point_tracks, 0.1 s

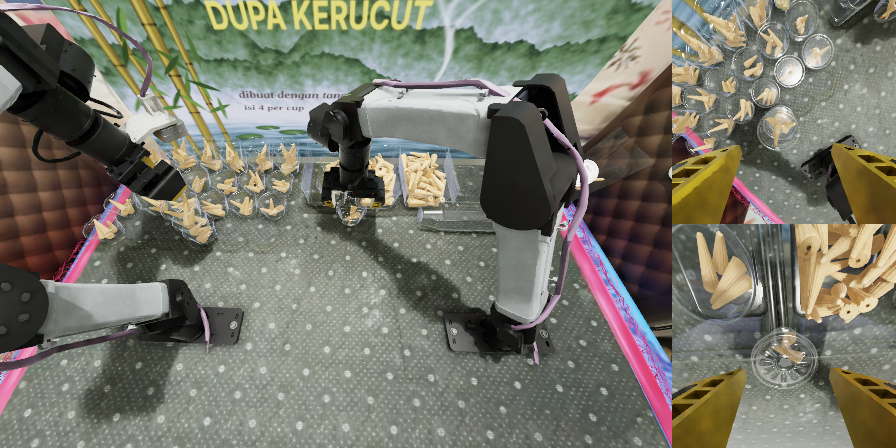R 40 -49 591, 4 53 85, 100 3 -6, 84. L -318 -83 456, 17 34 93, 80 51 -33, 90. Camera 557, -1 -52 -85
0: (354.0, 166.8, 0.490)
1: (330.8, 202.6, 0.595)
2: (374.8, 203.9, 0.588)
10: (92.6, 135.0, 0.345)
11: (180.6, 192.8, 0.438)
12: (146.7, 166.1, 0.474)

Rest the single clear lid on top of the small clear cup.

0: (368.2, 151.2, 0.405)
1: (338.4, 189.0, 0.518)
2: (388.6, 190.8, 0.512)
10: (92.6, 135.0, 0.345)
11: (180.6, 192.9, 0.438)
12: (146.7, 166.0, 0.474)
